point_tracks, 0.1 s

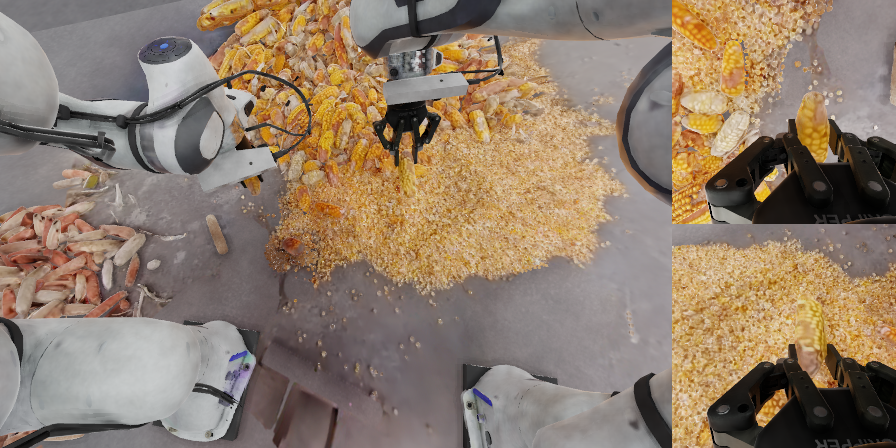R 153 -143 659, 12 81 58, -99 14 1, 35. L -199 -105 708, 8 36 93, -93 36 -6, 35. Camera 703, -7 -36 -93
0: (406.2, 102.0, 0.589)
1: (418.0, 157.1, 0.658)
2: (393.1, 160.8, 0.659)
10: (231.4, 149.5, 0.596)
11: (240.6, 183.6, 0.706)
12: (262.9, 175.3, 0.709)

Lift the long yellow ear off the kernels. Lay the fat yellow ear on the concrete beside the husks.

0: (406.1, 102.1, 0.589)
1: (410.1, 158.3, 0.659)
2: (401.0, 159.6, 0.659)
10: (202.2, 132.7, 0.621)
11: (221.8, 165.4, 0.732)
12: (229.8, 163.3, 0.733)
